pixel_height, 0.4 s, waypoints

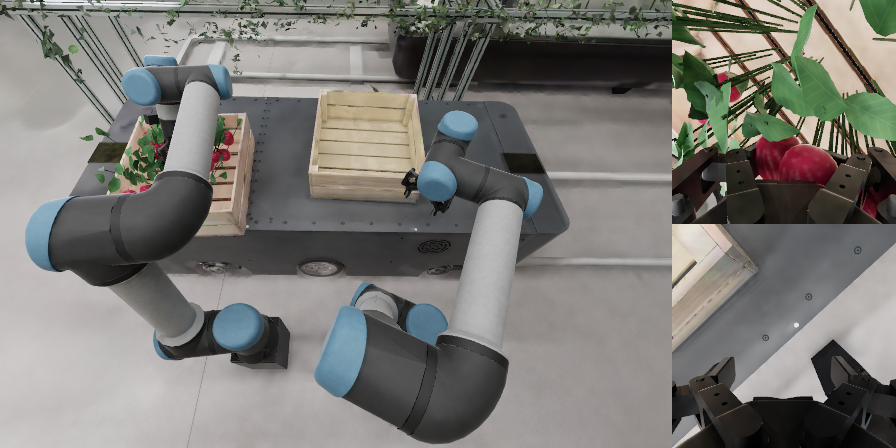R 264 690 481, -1 100 0, 72 0 -69, 85. L -449 678 592, -5 89 -45, 59 39 71, 17. Camera 832, 2 86 51, 100 -2 0

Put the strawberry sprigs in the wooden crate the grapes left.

R420204142 L189174132500500500483
